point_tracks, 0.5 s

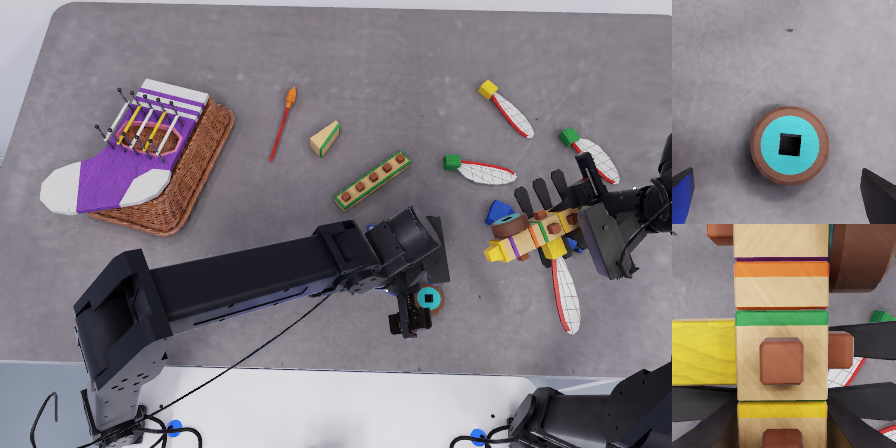R 324 -6 722, -38 8 92, -40 -91 -9, 31. L 128 97 775, 50 28 82, 9 92 -37, 78. Camera 824, 0 -39 -92
0: (638.7, 210.5, 0.611)
1: (566.9, 235.6, 0.724)
2: (553.9, 203.3, 0.719)
10: (385.6, 271.0, 0.677)
11: (423.2, 318.4, 0.757)
12: (413.7, 256.9, 0.793)

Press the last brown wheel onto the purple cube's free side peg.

0: (638.6, 210.9, 0.611)
1: (565.2, 232.1, 0.723)
2: (556.0, 209.7, 0.720)
10: (384.2, 274.9, 0.683)
11: (420.2, 324.6, 0.760)
12: (411.4, 263.7, 0.800)
